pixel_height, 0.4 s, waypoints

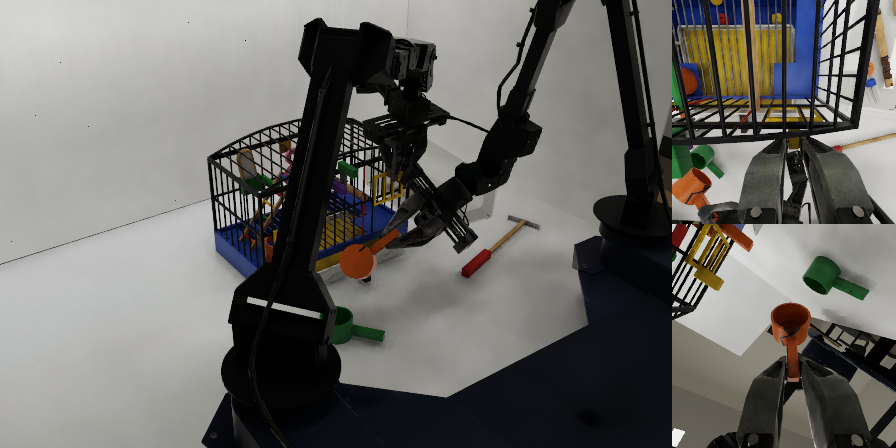R 81 524 875, -79 27 -56, 60 57 -57, 11. L 105 504 1052, -8 99 11, 81 0 59, 12. Camera 668, 0 50 87, 100 0 0

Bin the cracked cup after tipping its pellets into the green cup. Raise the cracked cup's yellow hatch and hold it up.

R446199154555517490489 L399172163500500500488
